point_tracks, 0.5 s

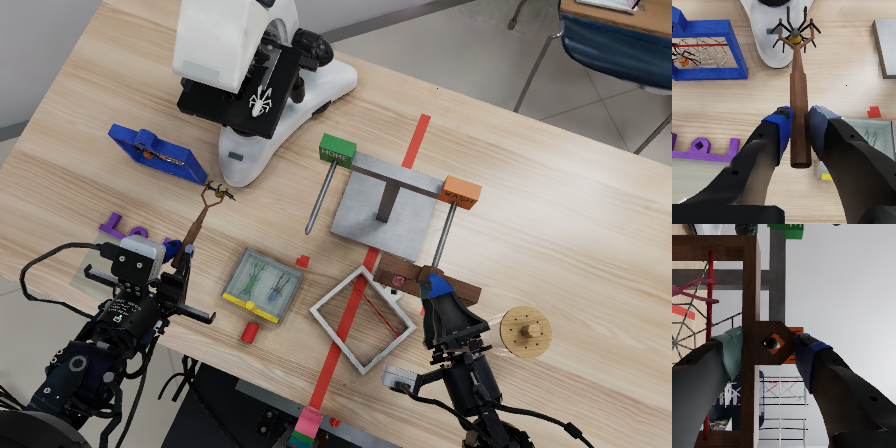R 117 70 619, -33 -91 24, 0 -25 -97, 31. L -200 31 659, 29 -63 72, 93 35 -7, 11. Camera 820, 0 -26 -96
0: (468.6, 376.8, 0.591)
1: (427.1, 283.7, 0.644)
2: (434.4, 278.0, 0.595)
10: (130.1, 317.7, 0.573)
11: (194.4, 251.8, 0.658)
12: (172.8, 243.5, 0.660)

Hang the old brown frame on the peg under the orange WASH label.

0: (476.6, 349.1, 0.600)
1: (437.5, 257.3, 0.638)
2: (440.7, 254.3, 0.618)
10: (130.1, 317.7, 0.573)
11: (190.6, 250.3, 0.658)
12: (176.7, 244.9, 0.660)
